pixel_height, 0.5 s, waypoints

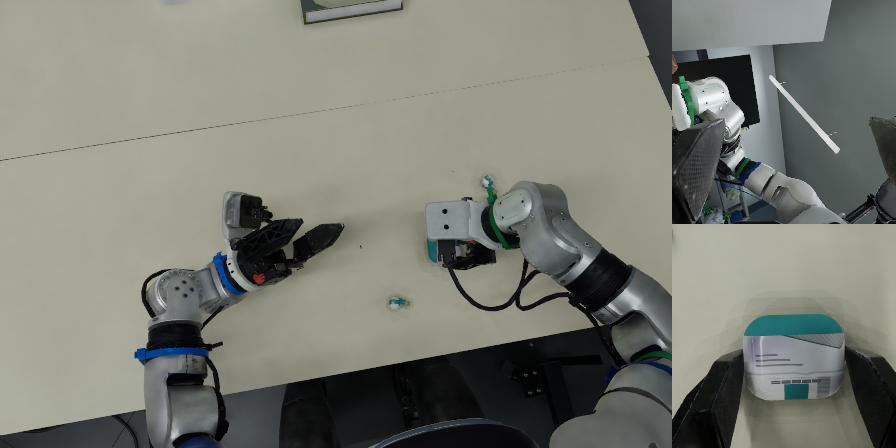R 139 749 175, -43 90 -4, -3 3 100, 54. L -36 582 156, 80 -51 32, -47 -86 -19, 81. Camera 763, -2 96 26, 100 2 0

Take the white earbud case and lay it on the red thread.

R447243012501500499459 L317227183500501499501
